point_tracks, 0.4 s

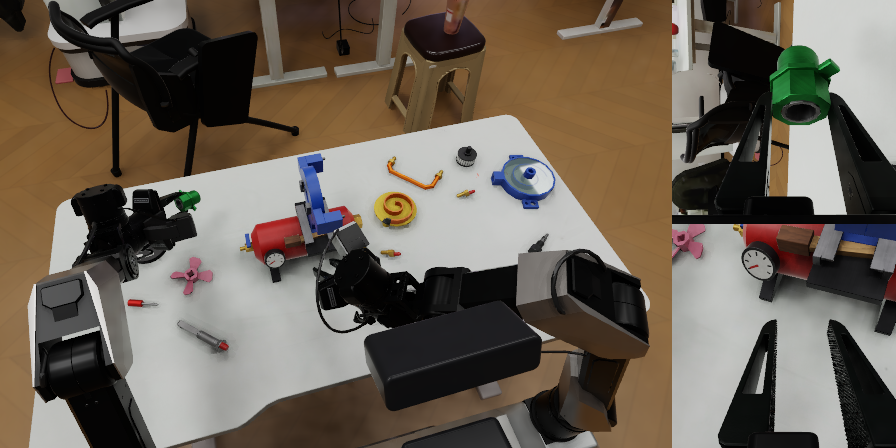R -17 76 757, -56 -23 79, 80 -38 45, 30. L -308 -39 863, 35 -44 83, 16 90 42, 32. Camera 805, 0 -57 -82
0: (369.4, 292.9, 0.662)
1: (314.1, 274.3, 0.746)
2: (337.9, 261.7, 0.769)
10: (134.8, 232.4, 0.764)
11: (183.3, 216.3, 0.873)
12: (175.2, 192.1, 0.852)

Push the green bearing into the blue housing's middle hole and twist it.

0: (343.8, 321.9, 0.675)
1: (286.4, 304.3, 0.749)
2: (307.8, 287.0, 0.774)
10: (155.2, 228.8, 0.769)
11: (206.2, 199.4, 0.854)
12: (203.7, 190.8, 0.842)
